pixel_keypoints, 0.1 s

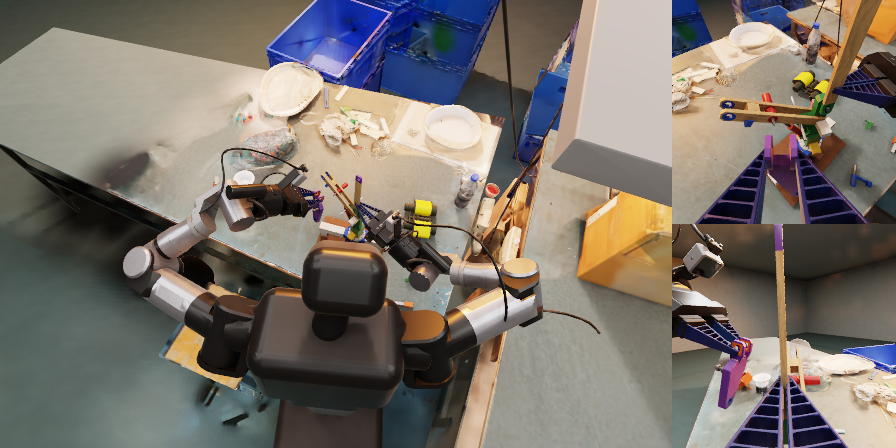R 68 -60 1099, -70 -70 10, 69 -63 35, 6. L -58 -82 1096, 73 -15 67, 53 74 -42, 28. Camera 1221, 1 -49 -87

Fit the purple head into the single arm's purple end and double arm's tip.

R551510502521471503525467500 L448466500483463505479457495
